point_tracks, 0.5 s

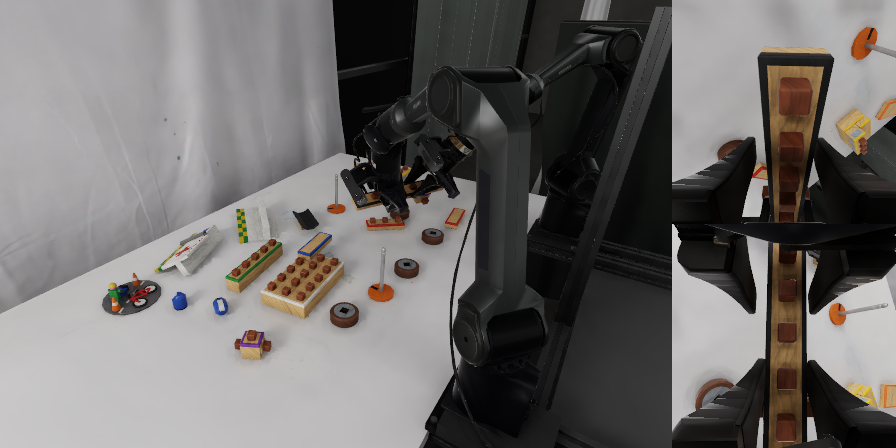R 176 -84 925, -58 59 56, -36 -80 48, 31. L 112 -59 914, 11 48 87, -37 -80 48, 48. Camera 497, 0 -88 -47
0: (452.8, 150.1, 0.858)
1: (418.8, 195.5, 0.913)
2: (408.7, 178.3, 0.937)
10: (385.7, 165.6, 0.809)
11: (379.4, 186.3, 0.930)
12: (392.5, 209.7, 0.898)

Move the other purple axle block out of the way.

0: (452.8, 150.0, 0.858)
1: (415.6, 190.1, 0.920)
2: (411.7, 183.5, 0.930)
10: (385.6, 164.0, 0.810)
11: (379.6, 184.8, 0.931)
12: (392.0, 207.3, 0.900)
